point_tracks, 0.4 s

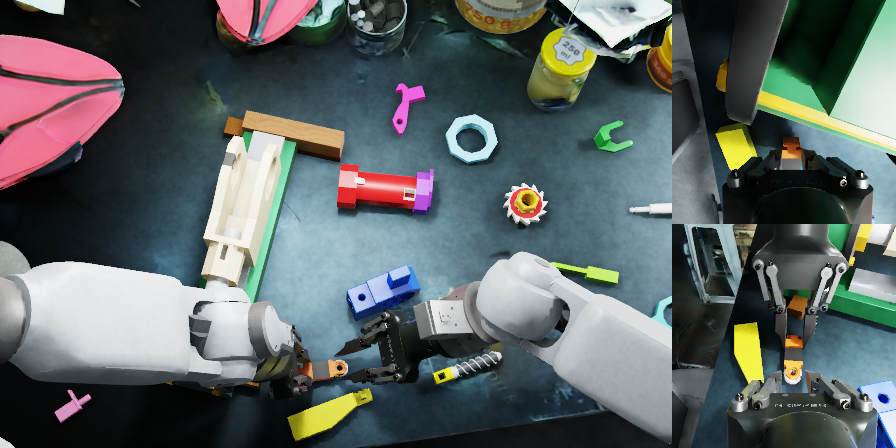R 9 187 1264, -68 34 65, -18 -94 30, 28. L -39 193 1262, 26 26 93, -12 -95 30, 23. Camera 1278, 0 -31 -95
0: (409.5, 343.1, 1.186)
1: (346.1, 384.9, 1.257)
2: (339.3, 348.6, 1.271)
10: (277.3, 359.3, 1.151)
11: (304.8, 355.3, 1.268)
12: (308.4, 387.8, 1.256)

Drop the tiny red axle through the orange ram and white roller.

0: (422.3, 338.4, 1.173)
1: (357.5, 380.6, 1.244)
2: (350.6, 345.1, 1.258)
10: (277.2, 359.2, 1.151)
11: (305.8, 363.9, 1.265)
12: (307.4, 379.0, 1.259)
